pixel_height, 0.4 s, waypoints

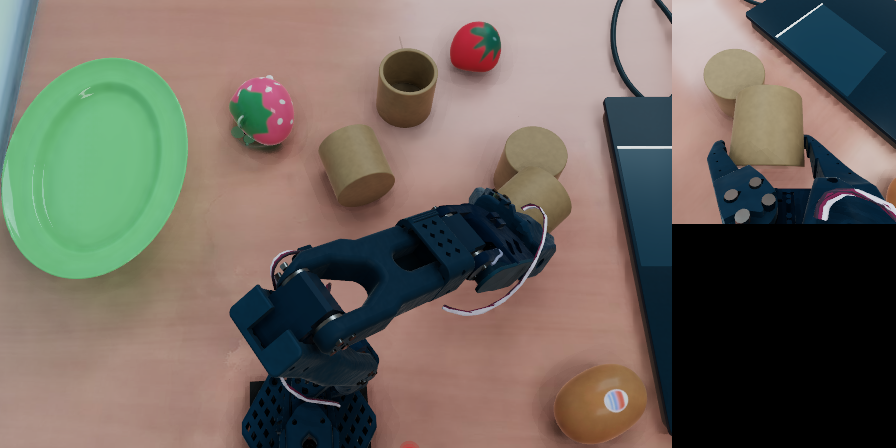R 169 584 291, 57 72 40, 68 -13 -72, 61. Camera 650, 0 89 45, 100 0 0

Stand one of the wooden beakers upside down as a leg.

R560153137534534522478
